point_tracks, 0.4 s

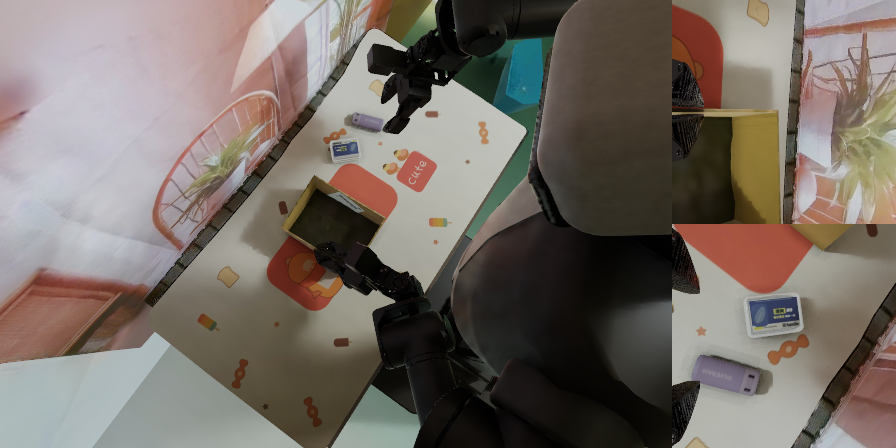R 116 -261 982, -35 23 91, -3 -97 23, 69. L -39 61 945, -71 -29 63, 52 -83 20, 3. Camera 1031, 0 -24 -97
0: (409.3, 90.0, 0.873)
1: (384.9, 133.2, 0.972)
2: (382.9, 99.5, 0.993)
10: (357.6, 269.0, 0.869)
11: (321.7, 245.9, 0.947)
12: (316.4, 254.4, 0.943)

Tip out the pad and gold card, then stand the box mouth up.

0: (409.2, 90.1, 0.873)
1: (384.9, 133.4, 0.972)
2: (382.8, 99.4, 0.993)
10: (362.3, 266.7, 0.836)
11: (324.4, 240.6, 0.910)
12: (318.6, 247.1, 0.904)
